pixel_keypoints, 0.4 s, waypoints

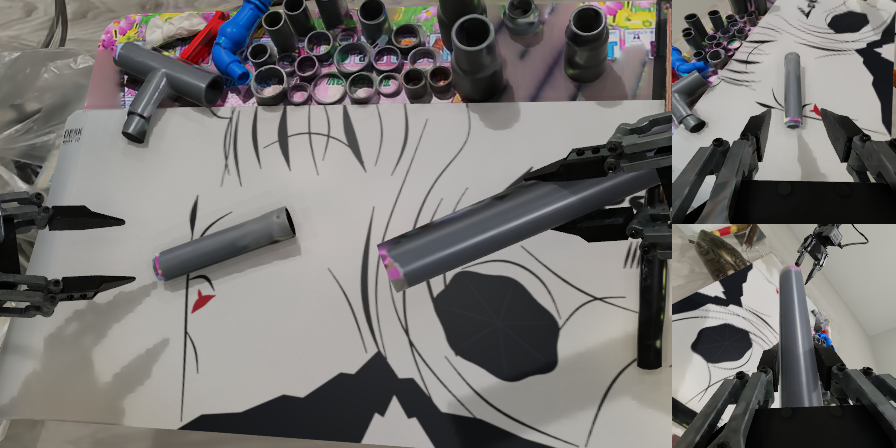R 138 -16 581, -75 8 65, -39 -85 -35, 34. L -178 22 725, 86 -2 51, 26 88 -40, 50. Camera 705, -22 -35 -91

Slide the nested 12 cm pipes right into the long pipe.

R883433500716482490706443511 L186563559340613554324496554
